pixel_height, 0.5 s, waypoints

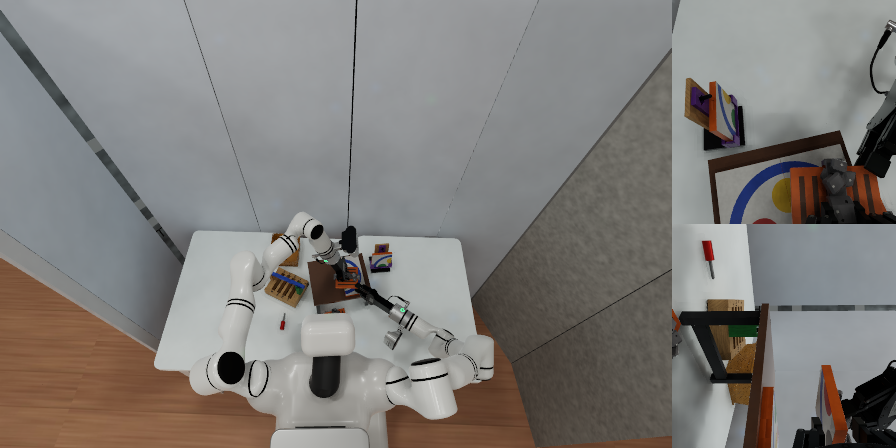R 74 1197 522, -81 2 59, -1 -100 2, 31. L 31 1176 563, 35 94 -2, -2 -1 -100, 20. Camera 1384, 0 83 55, 100 1 0

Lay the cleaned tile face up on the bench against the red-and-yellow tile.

R357287189500501500469 L346275209500500500480
